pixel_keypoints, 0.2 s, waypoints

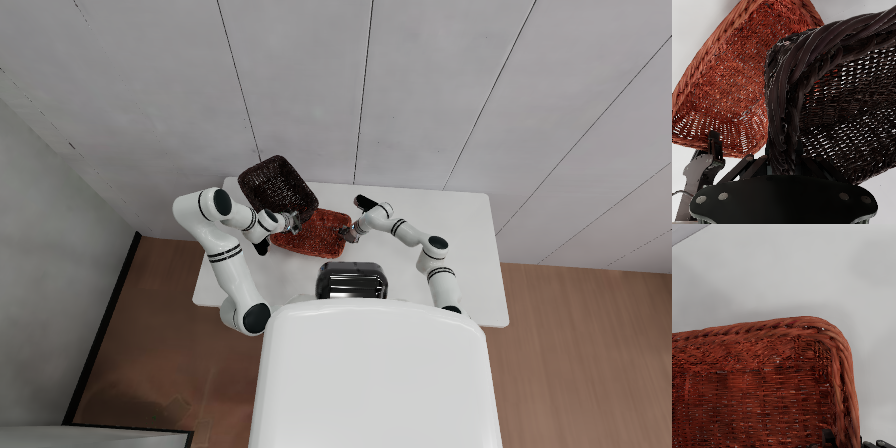R 30 59 1408, -33 27 90, 89 41 21, 13. L -138 -15 1251, 17 -5 98, -51 -86 4, 15. Camera 1333, 2 -48 -87

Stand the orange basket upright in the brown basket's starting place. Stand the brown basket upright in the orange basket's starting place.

R518511500504521501508524499 L451496500460490500463497501
